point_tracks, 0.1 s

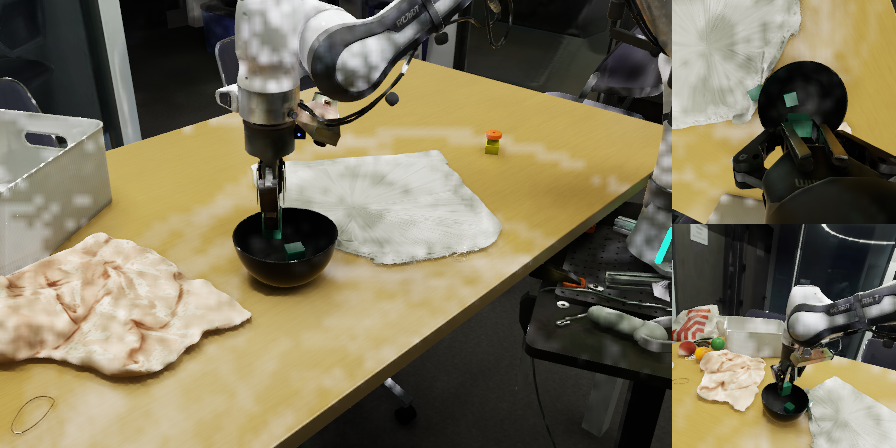R -101 -13 1014, -2 86 51, 2 51 -86, 38. Camera 606, 0 -86 -51
0: (270.2, 146.2, 0.953)
1: (273.7, 207.0, 1.039)
2: (271.4, 225.4, 0.989)

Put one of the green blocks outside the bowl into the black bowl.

0: (259.4, 163.3, 0.963)
1: (264.7, 228.1, 1.033)
2: (263.6, 234.6, 1.016)
